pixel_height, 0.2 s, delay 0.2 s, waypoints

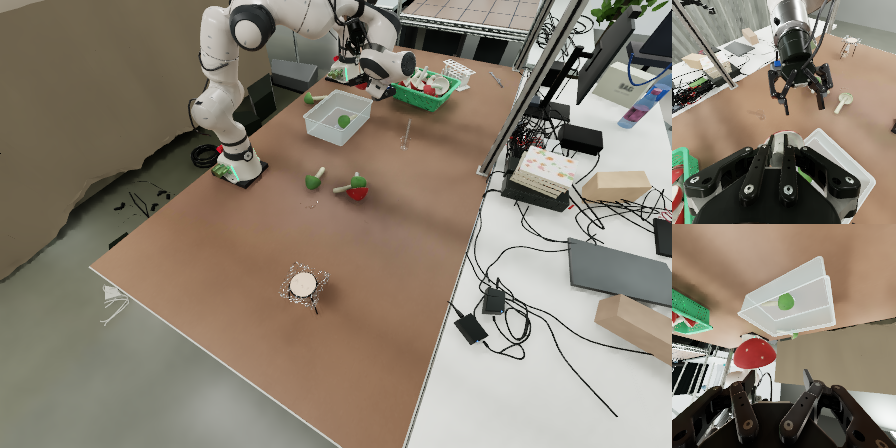R 85 561 1195, -40 49 77, -87 5 -49, 80. L 111 525 1287, 25 75 -61, -95 5 -32, 19. Camera 874, -2 80 59, 100 2 0

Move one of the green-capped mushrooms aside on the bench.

R355095283486482484500 L376057344511512504482
